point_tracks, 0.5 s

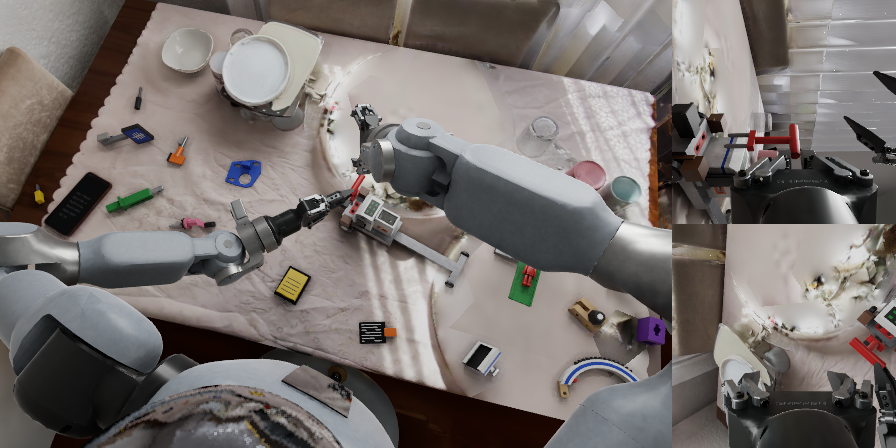R 35 -171 859, -25 -27 93, 3 96 28, 81. L 28 -66 922, 88 -44 20, 4 -35 -94, 13. Camera 1011, 0 -35 -94
0: (373.6, 143.0, 0.747)
1: (353.1, 111.0, 0.845)
2: (354.1, 162.8, 0.873)
10: (298.5, 217.7, 0.899)
11: (349.5, 189.6, 0.907)
12: (348.6, 196.0, 0.937)

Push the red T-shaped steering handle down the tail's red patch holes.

10: (300.8, 220.9, 0.914)
11: (351.0, 194.5, 0.926)
12: (350.6, 198.3, 0.944)
